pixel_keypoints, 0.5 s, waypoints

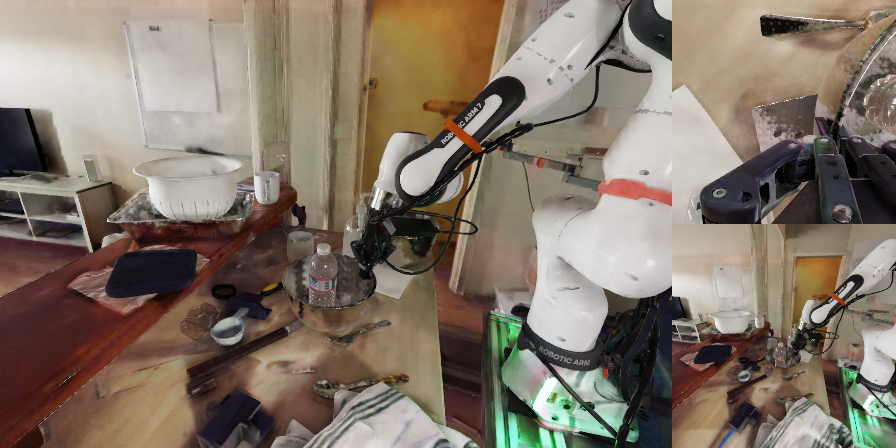R 72 122 796, -26 92 30, -82 -5 -57, 8. Camera 522, 4 -92 -38

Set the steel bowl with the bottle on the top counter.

R539443440527518429520518433
